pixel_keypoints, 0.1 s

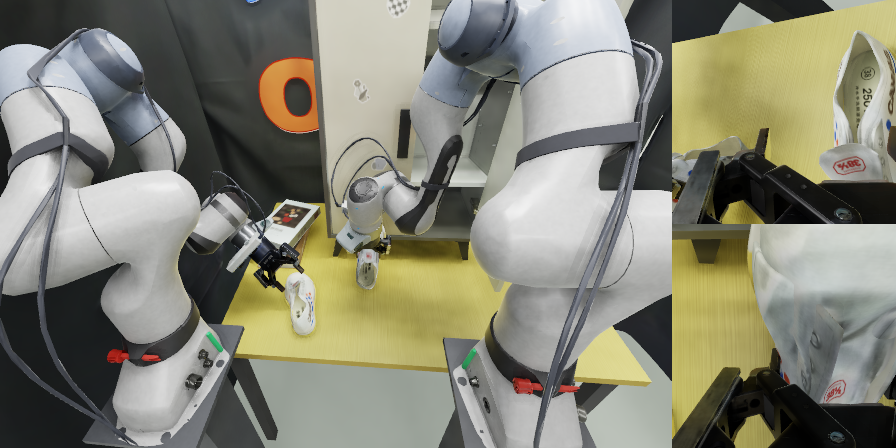R 105 101 998, 12 52 84, 99 -1 -14, 69. L -128 176 931, 71 70 5, -68 66 30, 88. Camera 815, -5 -80 -60

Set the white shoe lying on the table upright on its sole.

R531518498525545496540545501 L430545500447602500470570500
